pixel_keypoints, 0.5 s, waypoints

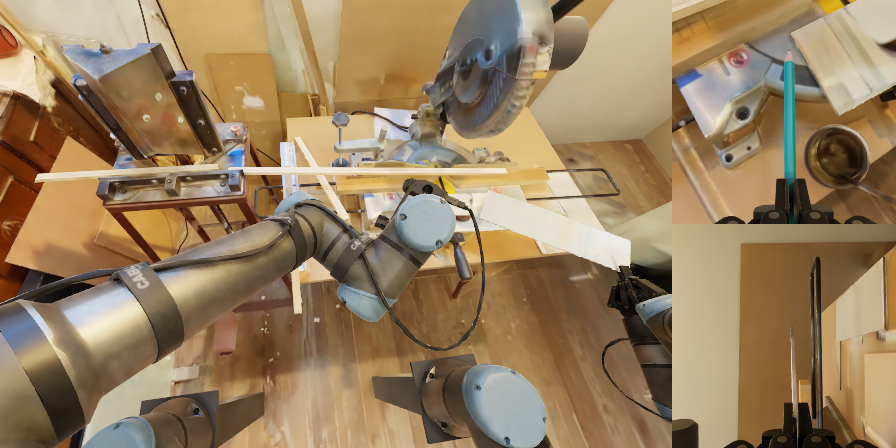R 726 118 726, 8 -88 47, -5 47 88, 4. L 155 23 681, 14 7 99, 90 40 -15, 7. Camera 775, 5 -47 -88

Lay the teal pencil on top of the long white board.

R759566584729503576725508565 L585457593589482567584473570
